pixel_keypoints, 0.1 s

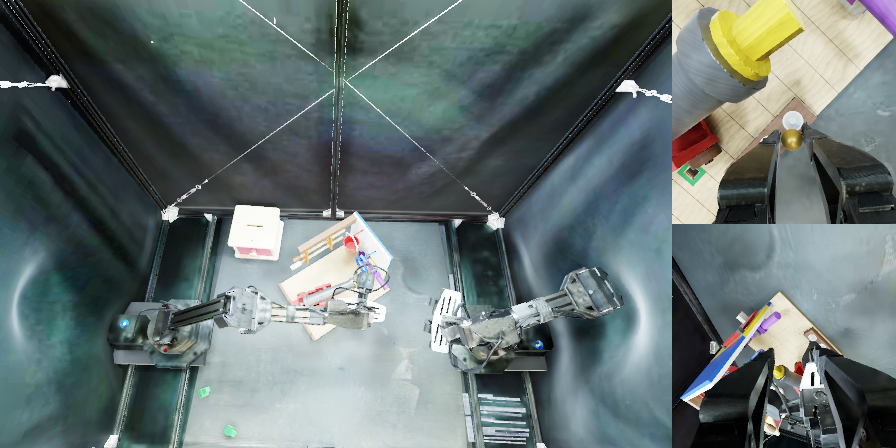R 247 235 1022, -13 2 99, -25 97 -5, 30. L 67 260 1208, 2 3 100, 99 16 -2, 15. Camera 1248, 2 -44 -90

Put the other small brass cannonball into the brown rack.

R610646500593615500589646500 L522631501525619500518618500
